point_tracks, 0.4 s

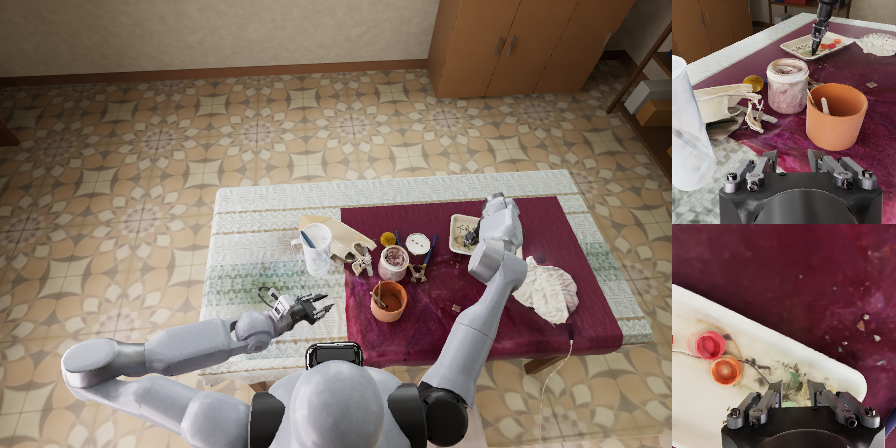R 505 80 1465, -4 40 91, -97 20 -13, 28. L -22 240 1201, 64 -11 76, 62 65 -43, 35. Camera 1281, 0 -55 -83
0: (480.8, 232.9, 1.355)
1: (474.5, 243.7, 1.468)
2: (462.7, 246.3, 1.462)
10: (301.8, 311.6, 1.110)
11: (334.6, 307.2, 1.189)
12: (323.7, 294.3, 1.213)

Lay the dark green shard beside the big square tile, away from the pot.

0: (481.1, 233.6, 1.354)
1: (471.4, 245.1, 1.465)
2: (466.6, 246.2, 1.462)
10: (301.7, 311.6, 1.110)
11: (334.6, 307.4, 1.189)
12: (323.7, 294.2, 1.213)
